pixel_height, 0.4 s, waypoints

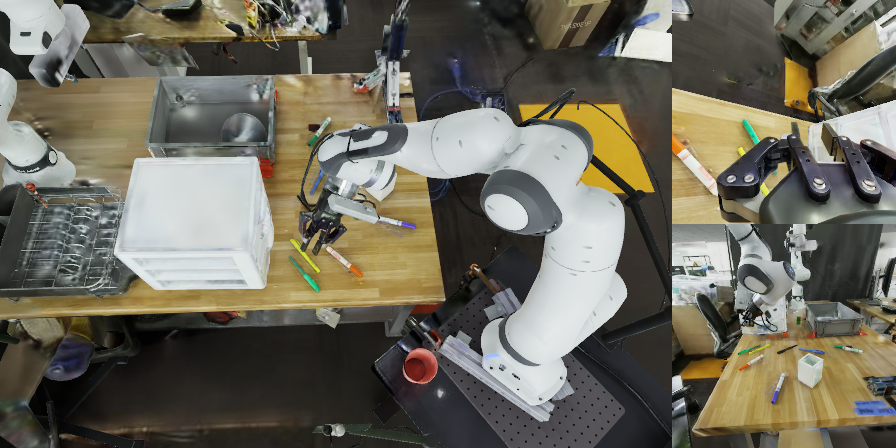R -57 1054 447, -43 61 -67, -82 -57 0, 33. Camera 1229, 1 90 44, 100 -1 0

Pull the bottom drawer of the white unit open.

R303238155512535555501
